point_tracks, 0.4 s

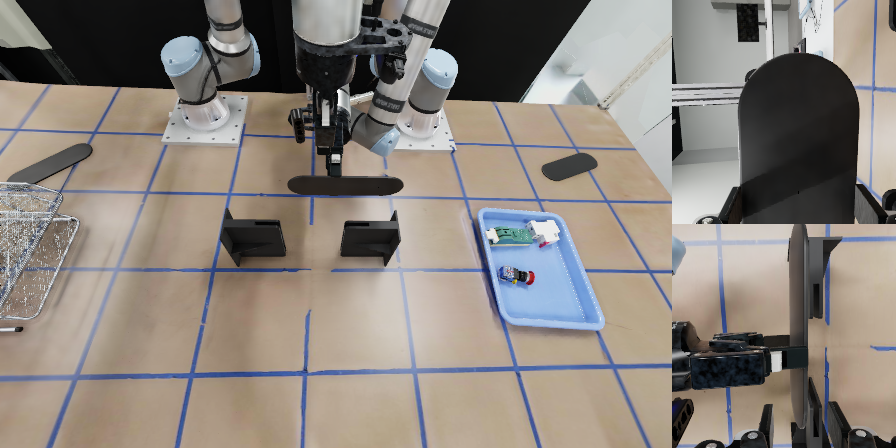R -20 -140 468, -6 50 87, 2 87 -50, 40. L -3 -78 571, 2 94 -35, -4 35 94, 77. Camera 709, 6 -50 -87
0: (325.9, 69.4, 0.364)
1: (323.6, 127.1, 0.483)
2: (323.7, 153.1, 0.453)
10: (333.8, 136.2, 0.613)
11: (333.8, 196.0, 0.616)
12: (335.7, 173.0, 0.525)

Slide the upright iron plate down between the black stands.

0: (325.9, 69.4, 0.365)
1: (323.7, 127.1, 0.483)
2: (323.8, 153.0, 0.454)
10: (302.2, 141.1, 0.633)
11: (300.9, 191.8, 0.598)
12: (299.4, 174.6, 0.549)
